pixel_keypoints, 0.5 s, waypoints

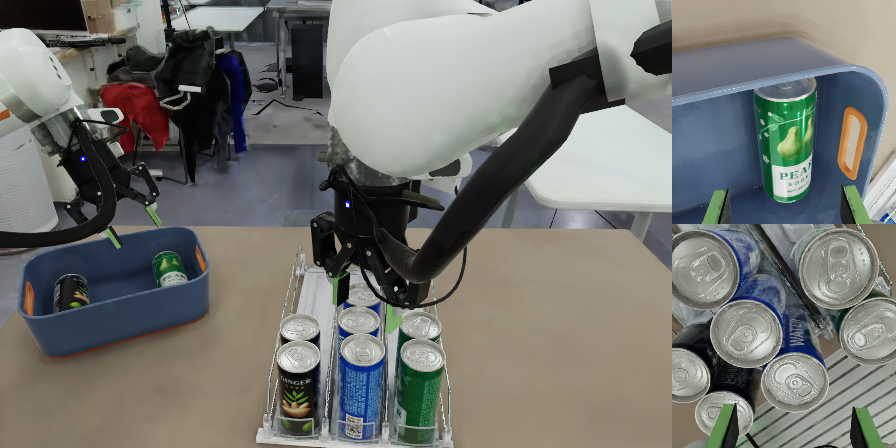R 33 97 559, -1 88 47, 77 31 -56, 65. L -335 15 851, 44 84 33, 85 -51 17, 64. Camera 558, 1 -87 -49

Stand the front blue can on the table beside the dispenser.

R531563547497665546558718544 L262422500328493501281533500
